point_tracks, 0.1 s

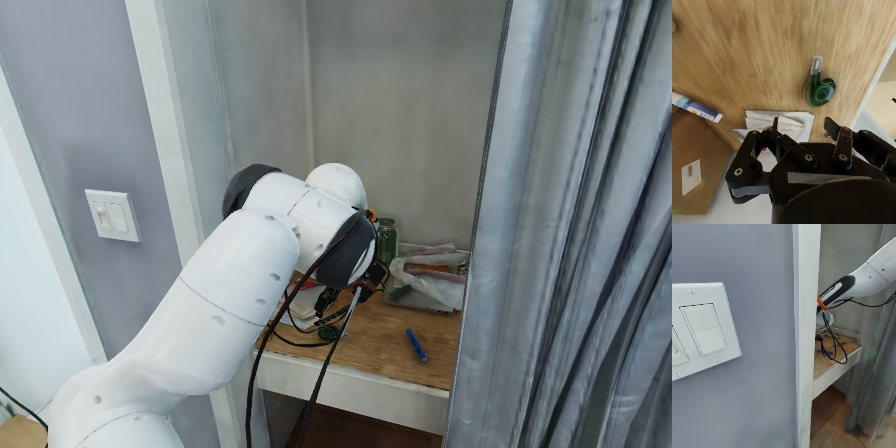R -32 243 1127, -31 77 55, -45 39 -80, 80. Camera 761, -2 -91 -42
0: (338.2, 278.8, 1.061)
1: (333.0, 298.0, 1.167)
2: (316.8, 317.4, 1.087)

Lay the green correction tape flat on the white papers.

0: (338.0, 283.0, 1.036)
1: (333.2, 303.0, 1.141)
2: (316.9, 323.1, 1.061)
